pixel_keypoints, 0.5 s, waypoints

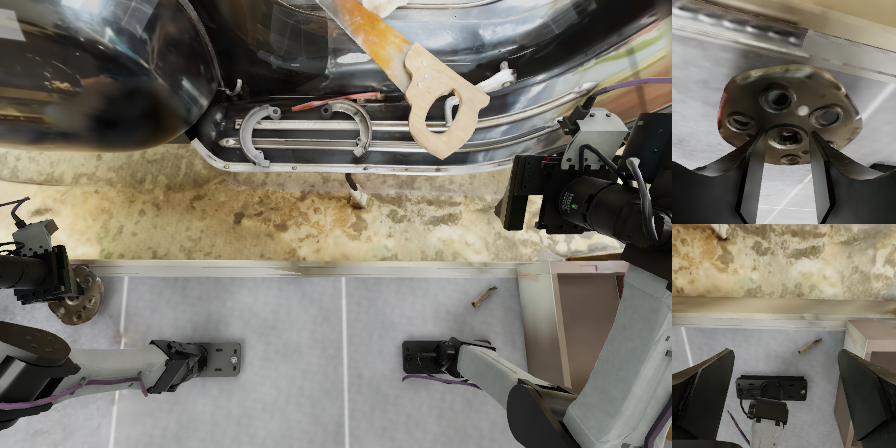R 297 -26 529, -5 -30 95, 100 -1 5, 87. L -570 145 737, -2 19 98, 97 -24 7, 36. Camera 824, 4 -19 -98

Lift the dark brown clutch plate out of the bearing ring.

R746515504654479503721473502 L186601496240599495230603499
